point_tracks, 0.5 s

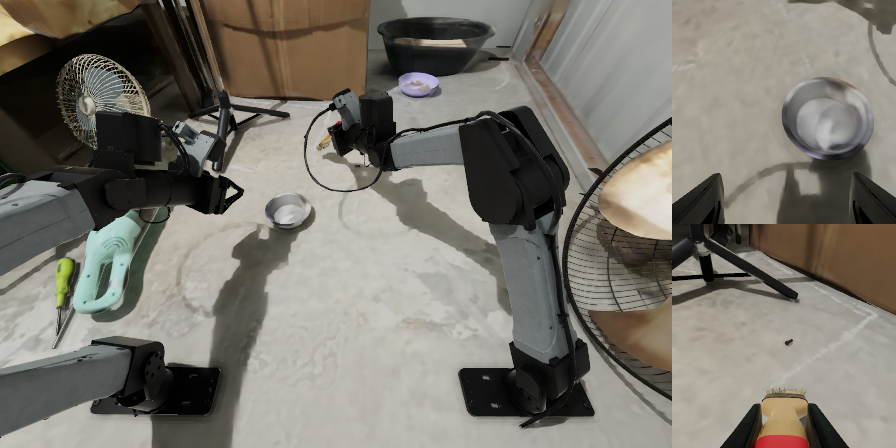R -4 -251 723, -53 -44 72, 80 -54 26, 23. L -222 -74 548, 35 -14 93, 90 34 -28, 62. Camera 545, -1 -64 -77
0: (361.9, 138.7, 0.637)
1: (328.1, 132.5, 0.718)
2: (341.0, 125.2, 0.729)
10: (170.9, 188.4, 0.437)
11: (241.4, 193.3, 0.537)
12: (209.5, 181.0, 0.560)

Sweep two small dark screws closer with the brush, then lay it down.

0: (352.3, 137.4, 0.645)
1: (326.4, 120.9, 0.721)
2: (333.2, 118.9, 0.727)
10: (163.5, 188.5, 0.431)
11: (234.3, 195.3, 0.535)
12: (200.6, 184.5, 0.555)
